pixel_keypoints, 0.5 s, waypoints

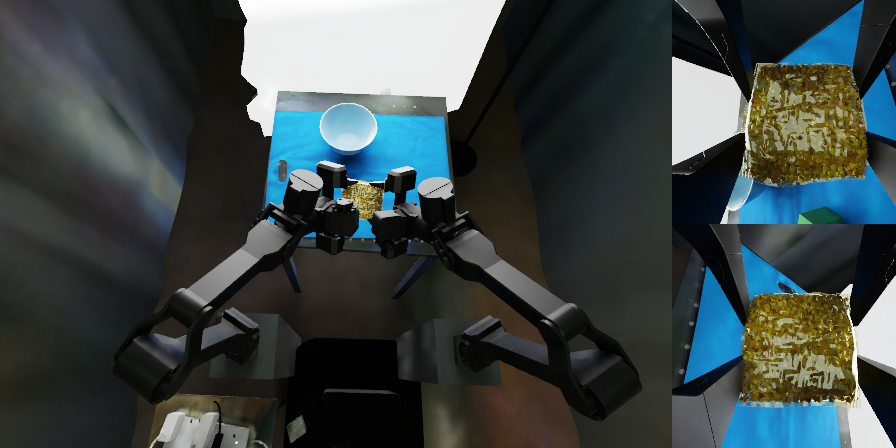R 80 -44 801, -64 -34 69, 3 -91 -42, 72. L 34 -52 799, 66 -30 69, -3 91 42, 77. Camera 878, 1 -36 -93

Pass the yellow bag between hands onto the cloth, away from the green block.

R582497500535502503539434496 L477488500515483490516446512
